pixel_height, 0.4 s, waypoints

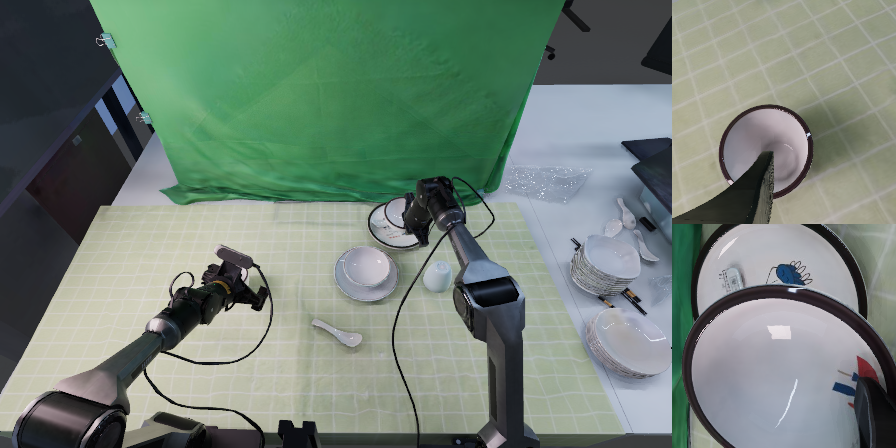R 191 754 601, -6 96 28, 19 29 -94, 8. L -222 752 439, 16 76 63, 91 14 -40, 98. Camera 875, -1 77 64, 100 1 0

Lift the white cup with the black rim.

R410227126503500500492 L222286122506464482501
